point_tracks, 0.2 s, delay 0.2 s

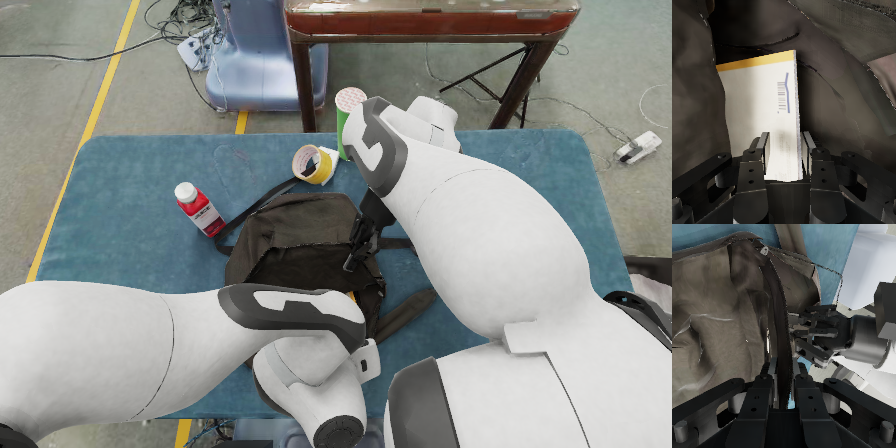R 30 72 742, -42 82 39, 11 47 -87, 10. L -27 215 809, -10 -20 98, 18 96 21, 29. Camera 861, -2 -39 -92
0: (379.1, 210.1, 0.695)
1: (349.9, 255.9, 0.755)
2: (352.2, 264.5, 0.729)
10: (327.6, 352.2, 0.691)
11: (325.7, 332.8, 0.814)
12: (321.5, 312.4, 0.803)

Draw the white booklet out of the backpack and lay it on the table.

0: (379.1, 210.1, 0.695)
1: (350.3, 257.2, 0.751)
2: (351.8, 263.0, 0.734)
10: (328.0, 347.9, 0.701)
11: (325.4, 326.5, 0.821)
12: (322.9, 312.8, 0.815)
